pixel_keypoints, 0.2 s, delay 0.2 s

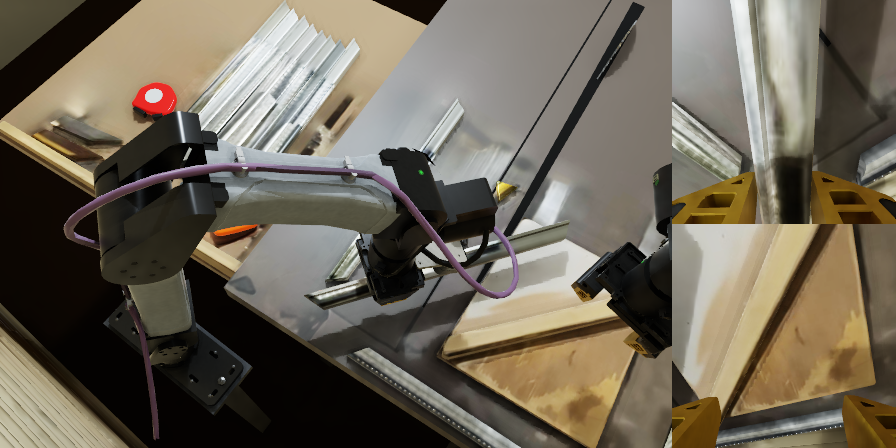R 331 109 696, -3 42 90, 64 70 -31, 58. L 66 75 783, -2 43 90, 27 87 -41, 22. Camera 817, -1 -42 -91

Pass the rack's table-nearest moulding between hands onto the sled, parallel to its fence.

R796507575727533562756610556 L610556482597615491593594480
